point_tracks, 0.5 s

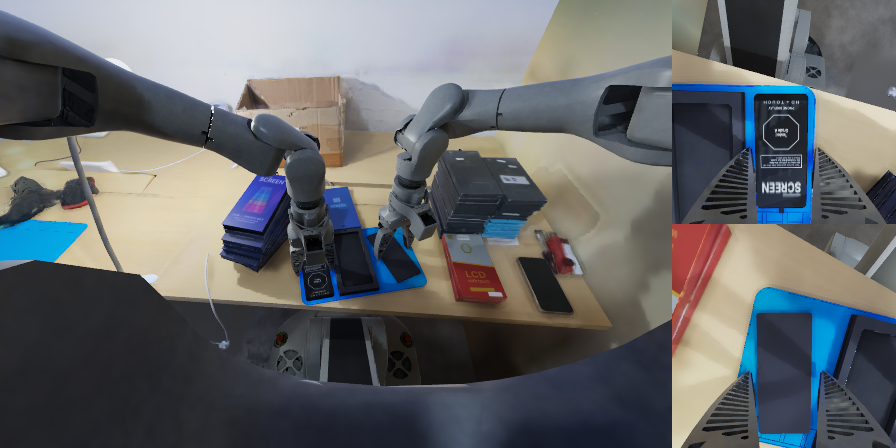R 157 71 752, -1 68 74, -91 30 -28, 86. L -56 117 714, 0 68 74, -98 14 -13, 79. Base. Head 0 47. Camera 624, 0 -68 -73
0: (400.5, 219.9, 0.664)
1: (408.5, 243.7, 0.767)
2: (376.0, 255.9, 0.737)
10: (311.7, 239.3, 0.625)
11: (295.8, 271.3, 0.707)
12: (333.1, 265.4, 0.720)
base: (0.000, 0.000, 0.000)
head: (0.000, 0.817)

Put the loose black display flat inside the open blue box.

0: (400.9, 220.3, 0.665)
1: (409.0, 243.8, 0.768)
2: (376.5, 256.3, 0.738)
10: (312.1, 239.4, 0.627)
11: (296.4, 271.3, 0.709)
12: (333.4, 265.3, 0.722)
head: (0.000, 0.814)
